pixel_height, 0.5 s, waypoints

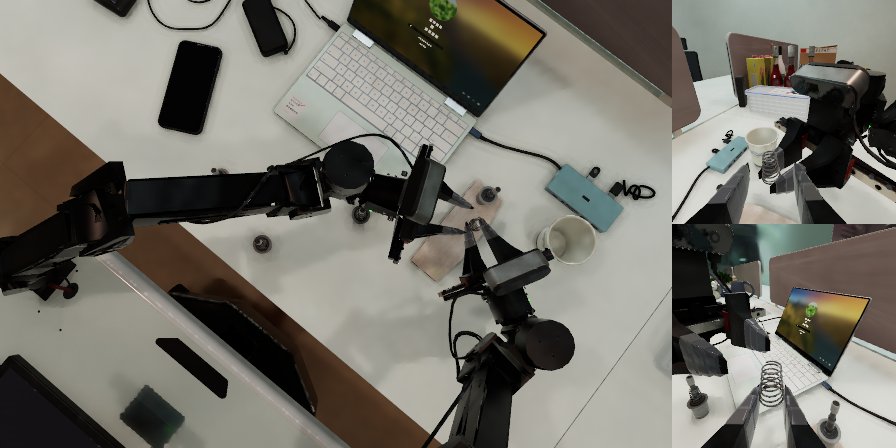R 204 742 87, -37 0 93, 93 0 37, 18. L 176 710 95, 95 2 -30, -30 -1 -95, 34. Camera 889, 0 99 12, 100 0 0

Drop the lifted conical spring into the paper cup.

R523233129485517496487 L407208193501500497501
